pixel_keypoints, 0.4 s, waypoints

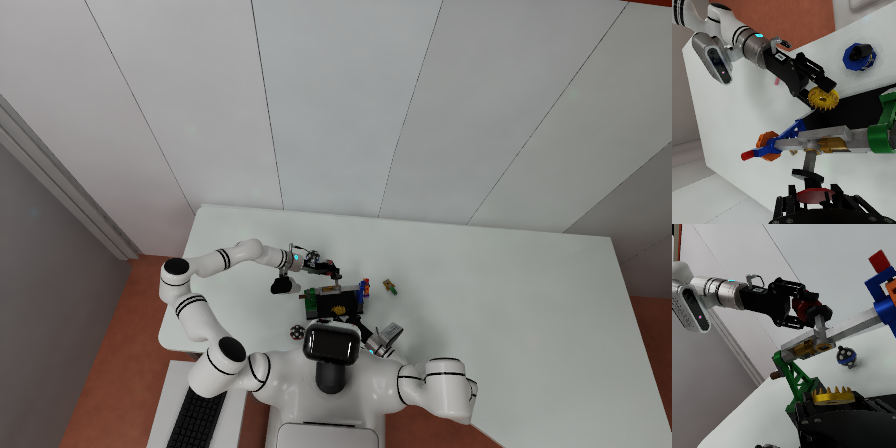R 10 300 1365, -73 -56 40, 59 -22 78, 48. L -18 157 1333, 71 26 65, -70 20 69, 42. Camera 1423, 3 -51 -86

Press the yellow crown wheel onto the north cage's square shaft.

R530667500501633513505630487 L467566502492577492497576513
